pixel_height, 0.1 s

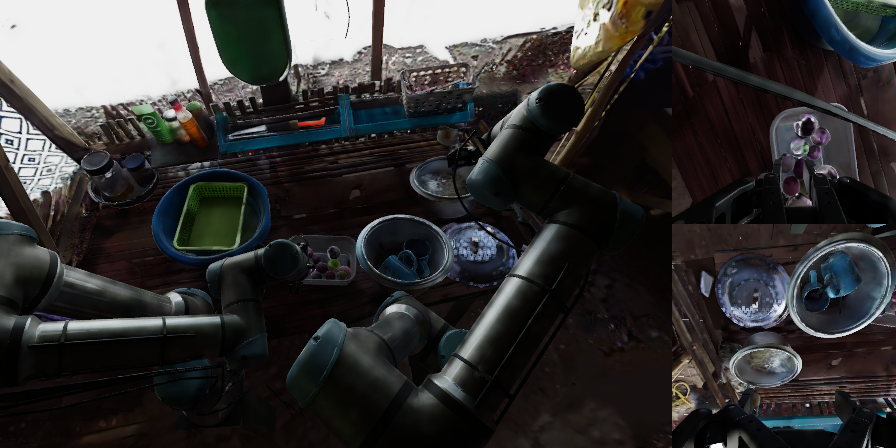R 303 623 568, -3 89 46, -100 0 -8, 88. L -107 910 446, 2 93 37, 17 -37 91, 27. Camera 1037, -1 83 55, 100 2 0

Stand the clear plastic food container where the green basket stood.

L317280105500485495499
